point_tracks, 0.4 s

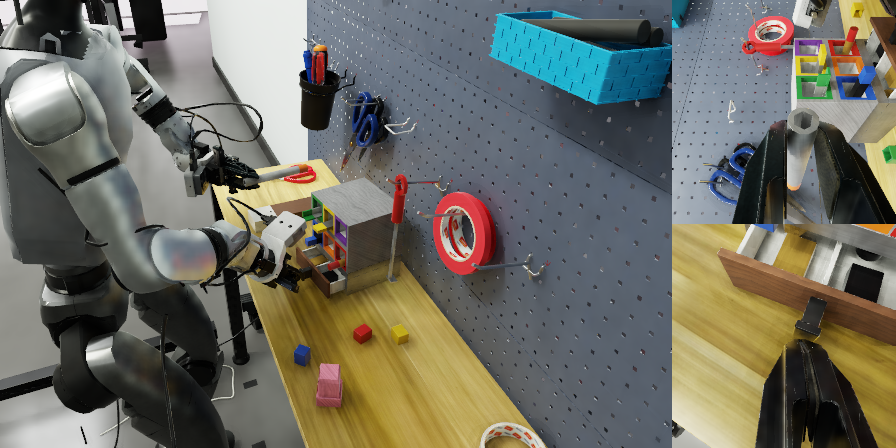R -71 92 919, 45 31 84, 78 34 -53, 0. L -149 -79 955, 83 31 -47, -1 85 53, 15. Camera 605, 0 -84 -55
0: (256.1, 259.6, 0.818)
1: (291.2, 274.5, 0.924)
2: (299.7, 278.9, 0.914)
10: (207.1, 164.1, 1.012)
11: (254.8, 189.2, 0.964)
12: (253.4, 172.1, 0.946)

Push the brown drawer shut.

0: (270.5, 254.9, 0.825)
1: (304.0, 269.7, 0.932)
2: (312.4, 274.3, 0.921)
10: (207.1, 164.1, 1.012)
11: (254.5, 185.6, 0.960)
12: (253.7, 175.8, 0.950)
